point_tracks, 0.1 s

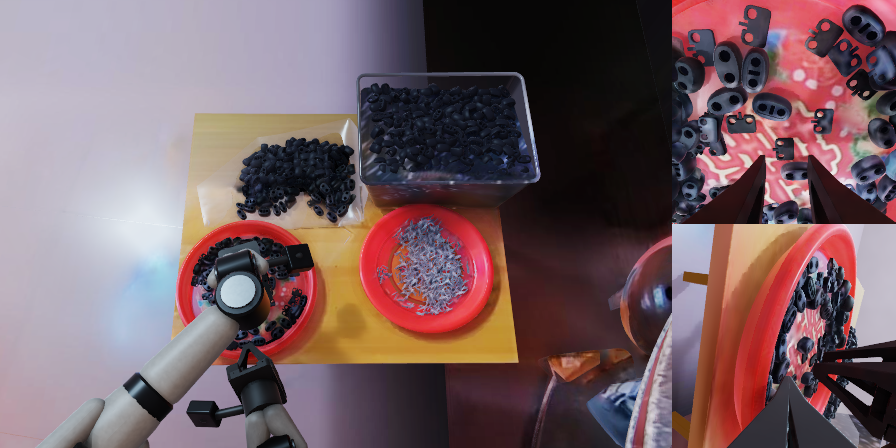R -145 208 927, -30 -55 78, -21 -76 -62, 0. L -143 113 968, 1 37 93, 30 88 -36, 26. Camera 980, -1 -36 -93
0: (263.3, 407.7, 0.834)
1: (250.5, 353.2, 0.933)
2: (246.8, 345.7, 0.921)
10: (241.5, 268.8, 0.857)
11: (256.6, 301.9, 0.960)
12: (250.0, 277.3, 0.976)

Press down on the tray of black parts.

0: (264.1, 409.3, 0.842)
1: (250.7, 354.6, 0.940)
2: (247.1, 347.3, 0.928)
10: (240.8, 268.9, 0.857)
11: (256.1, 301.5, 0.960)
12: (249.1, 276.7, 0.976)
